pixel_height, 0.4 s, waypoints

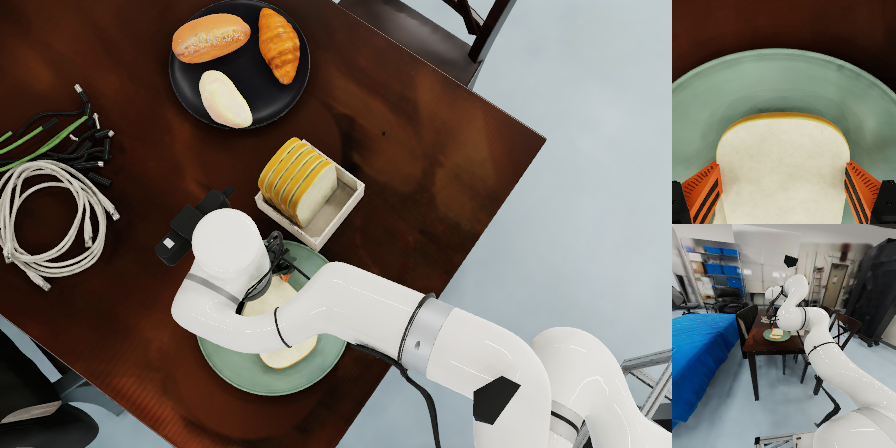R -131 1406 225, 2 100 -2, 66 1 75, 97. Camera 1429, 0 97 25, 100 0 0

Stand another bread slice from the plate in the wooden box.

R262298064500500500498
